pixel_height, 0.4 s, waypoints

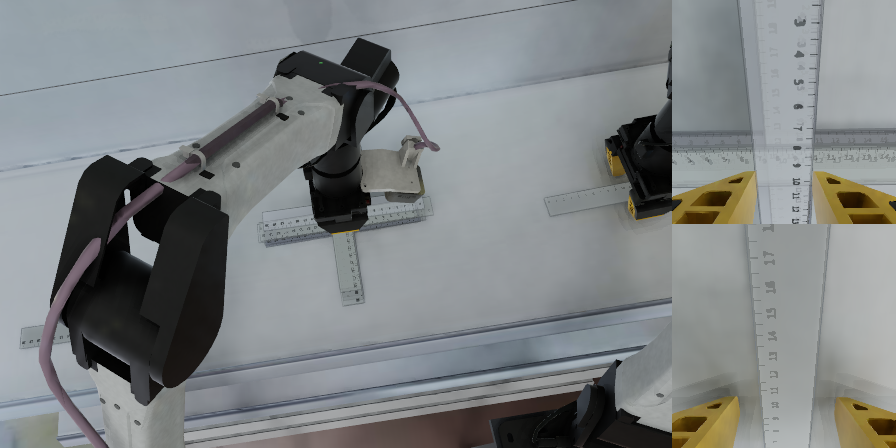R 329 701 336, -1 100 -1, 18 -1 -98, 48. L -45 670 306, -1 100 -1, 13 -1 -99, 27. Camera 717, -7 92 39, 100 8 0

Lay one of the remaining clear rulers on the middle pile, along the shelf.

R628188013500500499499 L339214038500499500495
